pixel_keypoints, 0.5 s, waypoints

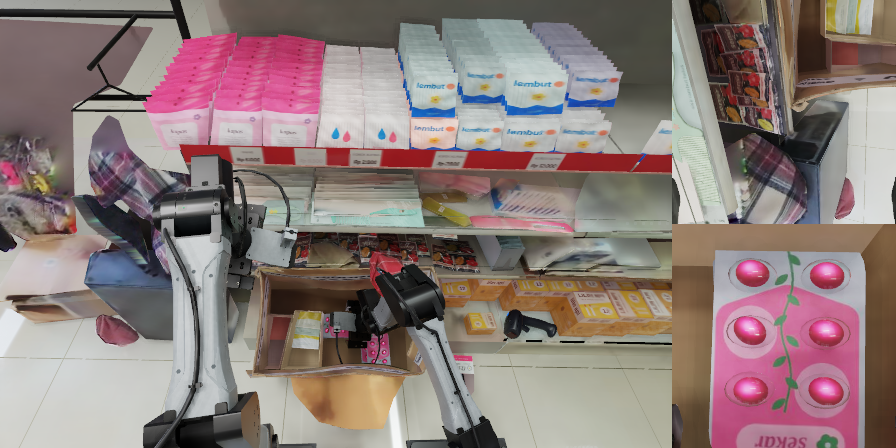R 40 333 1122, -45 32 83, 0 -94 35, 98. L -160 51 643, 6 25 96, -11 96 -25, 98. Camera 1268, 2 -63 -77

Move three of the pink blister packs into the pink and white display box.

R530648521511682517511623520 L392520500410589499421494501
